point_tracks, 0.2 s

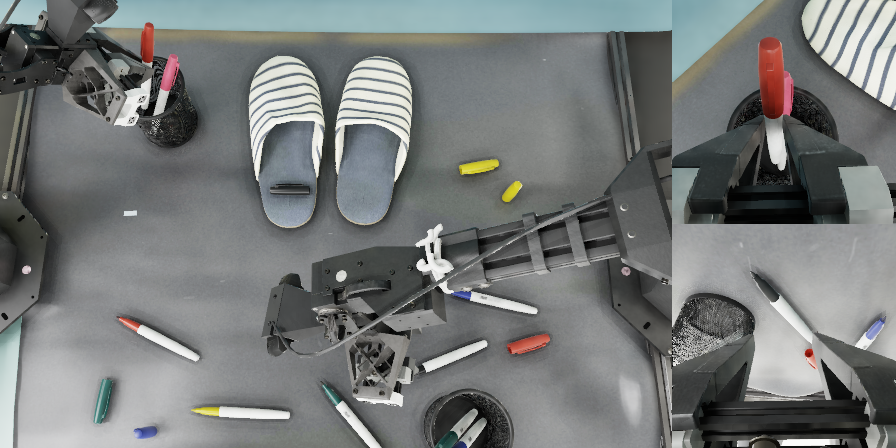R 88 147 702, 43 43 79, 15 -90 40, 40. L -241 -193 738, 48 -22 85, 69 69 -21, 10. Camera 784, -1 -28 -96
0: (371.1, 317.9, 0.607)
1: (407.7, 374.1, 0.690)
2: (412.9, 324.0, 0.714)
10: (56.7, 68.3, 0.636)
11: (149.2, 76.5, 0.735)
12: (134.1, 61.0, 0.742)

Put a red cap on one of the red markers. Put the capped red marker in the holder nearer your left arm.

0: (369.8, 316.1, 0.614)
1: (408.9, 372.8, 0.695)
2: (415.2, 323.1, 0.719)
10: (61.5, 77.0, 0.650)
11: (148.6, 82.1, 0.751)
12: (138.7, 71.9, 0.755)
